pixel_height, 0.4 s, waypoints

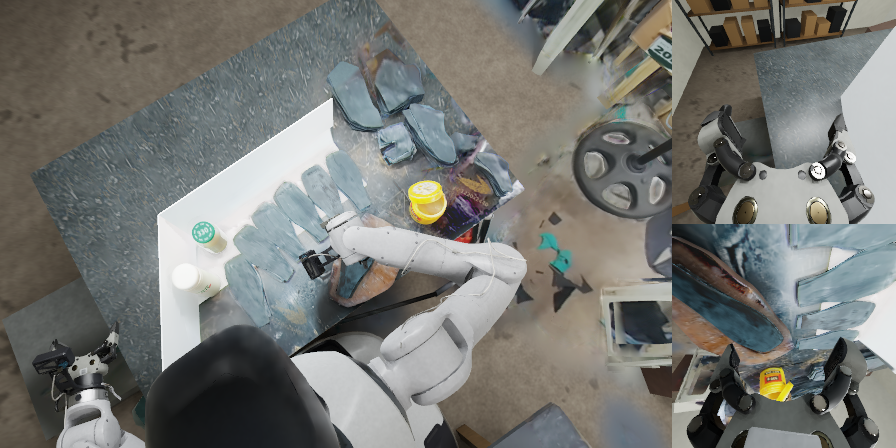R 10 1157 239, -9 98 17, -51 -19 84, 121. L -584 1051 3, -30 28 91, 95 1 31, 121. Camera 1259, 0 97 24, 100 0 0

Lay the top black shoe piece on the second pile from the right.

R355253078486447486500
